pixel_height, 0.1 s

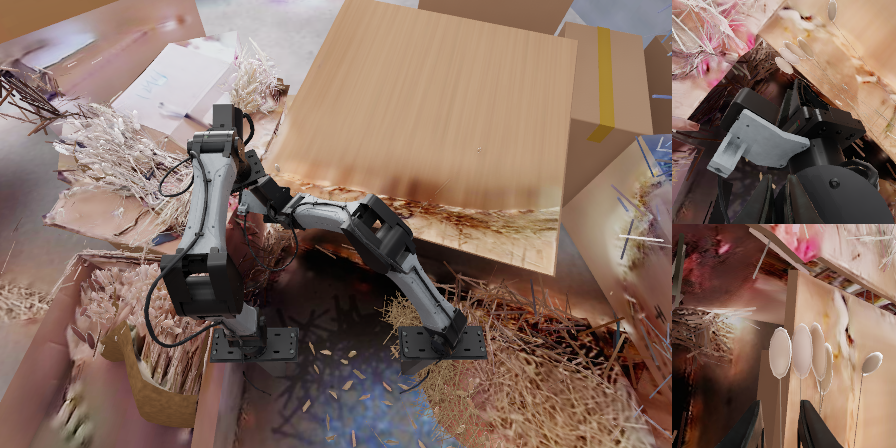R -180 923 576, -34 69 63, 12 -64 76, 19. L -205 737 513, -2 93 37, 90 -14 40, 8. Camera 1455, 1 88 47, 100 -1 0

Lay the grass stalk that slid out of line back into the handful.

R273201521501503497501 L247181718500500500501
